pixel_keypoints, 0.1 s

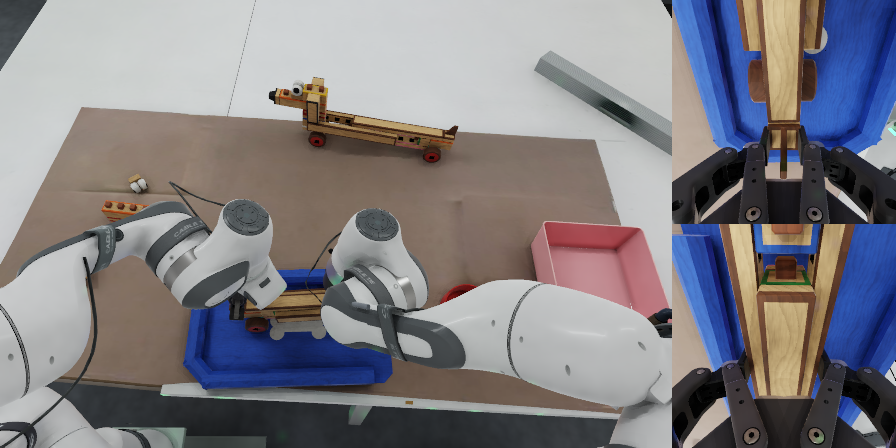R -16 177 947, -22 51 83, 6 86 -51, 64. L -211 168 913, -23 52 82, 3 85 -53, 31. Camera 975, 2 -51 -86

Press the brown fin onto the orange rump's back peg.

R505590499491607489492636511 L403590507400630516401617498
